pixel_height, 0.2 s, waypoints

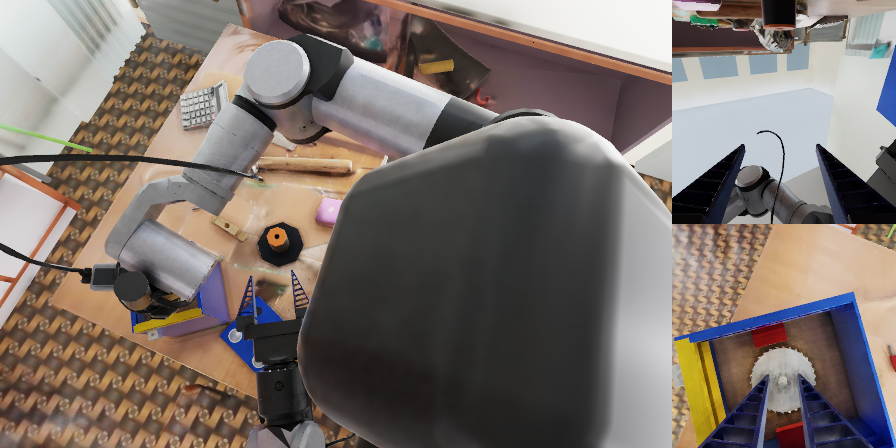R -322 729 117, -43 90 -1, -3 0 100, 30. L -118 704 130, -14 0 99, -99 0 -14, 75. Camera 889, 0 95 32, 100 0 0

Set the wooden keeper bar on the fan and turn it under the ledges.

R168289160500500499501 L272278185500500500501
